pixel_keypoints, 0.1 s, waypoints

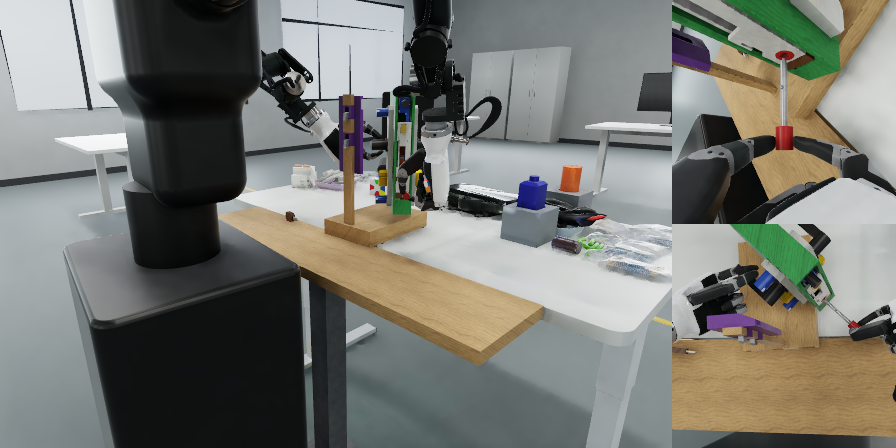R 144 -59 895, -58 43 69, 72 67 19, 13, tips -3 119 202, -4 153 207, -13 120 143, -34 125 145, -52 130 146. L 105 -190 1034, 91 12 -38, 20 69 69, 36, tips 11 107 207, 12 163 212, 20 120 144, 41 126 145, 59 131 145. Camera 348, -1 -95 -30

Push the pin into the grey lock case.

R613413506567452508572462505t500500500i500500500 L498378500545398502542366497t500501500i500500500m500500500
